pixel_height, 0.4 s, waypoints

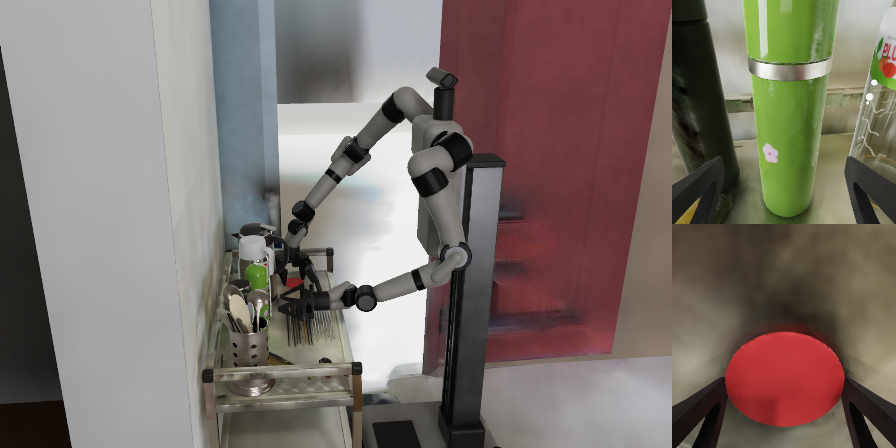R -151 942 2004, 2 100 1, -82 2 -57, 71. L -153 833 1617, -100 5 -1, -1 1 100, 76. Camera 957, 0 34 94, 100 0 0

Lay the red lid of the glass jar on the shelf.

R293278023500497501514 L284302122500501499502
